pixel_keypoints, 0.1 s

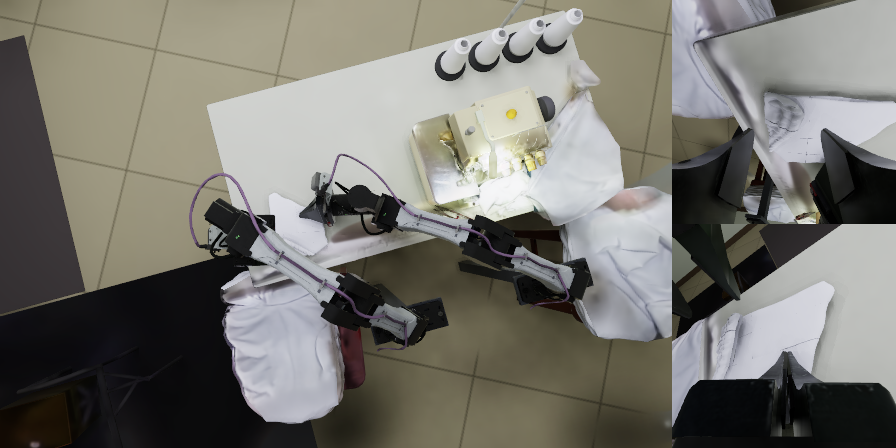R -89 -27 1046, -98 4 18, 5 -87 49, 0. L -172 51 995, -16 18 97, -5 -98 18, 70. Camera 1072, 0 -5 -100

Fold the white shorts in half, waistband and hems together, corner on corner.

R511483502467491504469482504 L435522516437510514438555515
